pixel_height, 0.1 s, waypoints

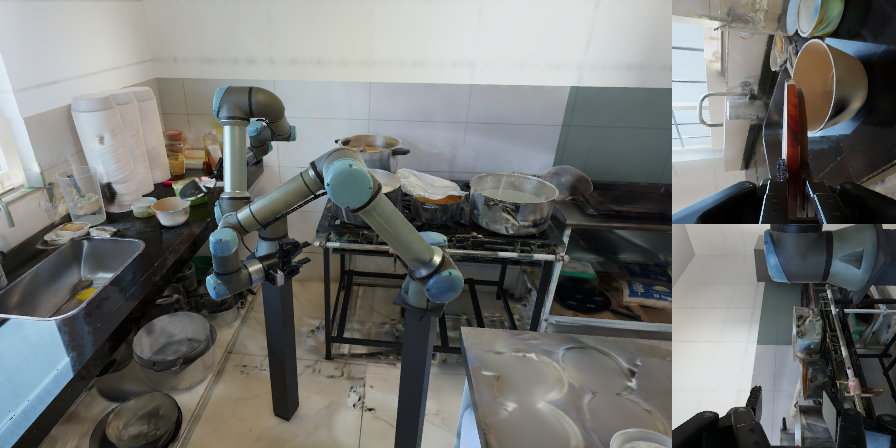R -94 712 1226, 79 0 61, 0 100 0, 53. L -558 717 1902, -72 32 -62, 25 95 21, 11. Camera 947, 0 45 89, 100 0 0

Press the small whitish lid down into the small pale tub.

R307252235501500500499 L204180221500500500489
